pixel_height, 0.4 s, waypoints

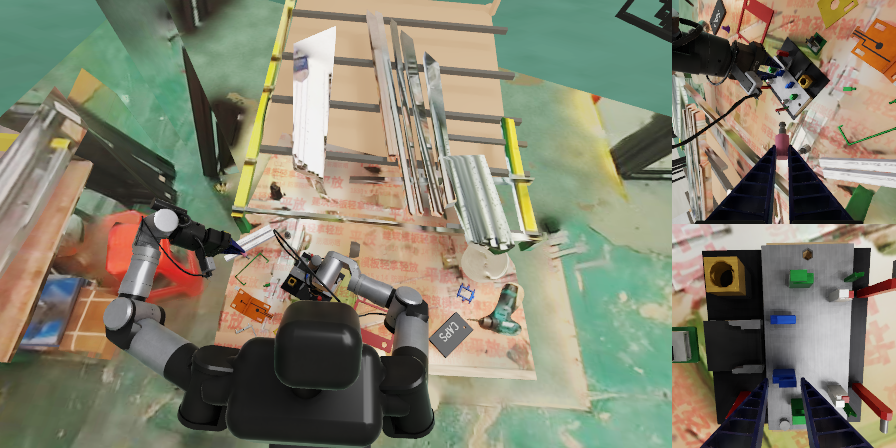R -48 1330 355, -22 97 13, 50 0 86, 33. L -305 1092 398, 68 73 -8, -73 66 -17, 13. Camera 1379, 1 91 42, 100 -1 0

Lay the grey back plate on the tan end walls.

R320280109500500501501 L241252287500500500487
